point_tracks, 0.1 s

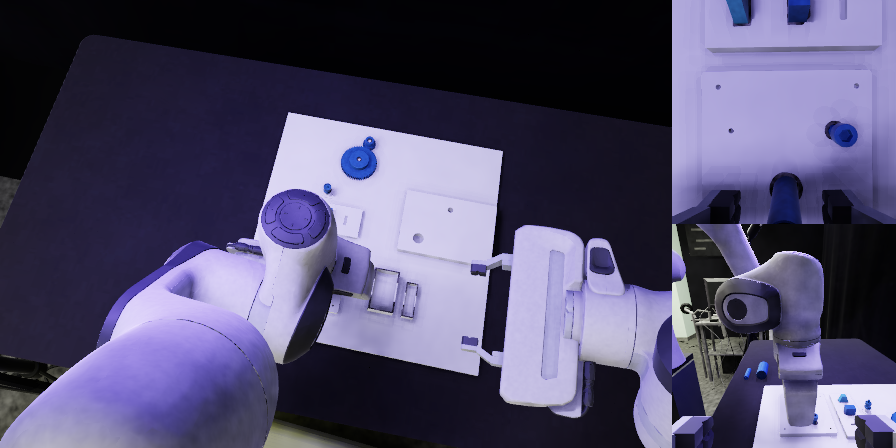R 164 95 599, -93 -8 35, 21 -92 33, 77. L -47 87 781, -2 33 94, 98 21 -5, 45. Camera 807, 0 -33 -94
0: (589.5, 320.9, 0.556)
1: (471.0, 347.2, 0.583)
2: (480.7, 266.1, 0.615)
10: (302.0, 260.1, 0.667)
11: (325.7, 285.3, 0.779)
12: (284.4, 276.3, 0.782)

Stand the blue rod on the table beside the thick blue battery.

0: (589.5, 320.8, 0.557)
1: (471.0, 347.4, 0.583)
2: (480.8, 265.8, 0.615)
10: (301.6, 260.4, 0.669)
11: (327.3, 285.5, 0.780)
12: (285.3, 277.0, 0.784)
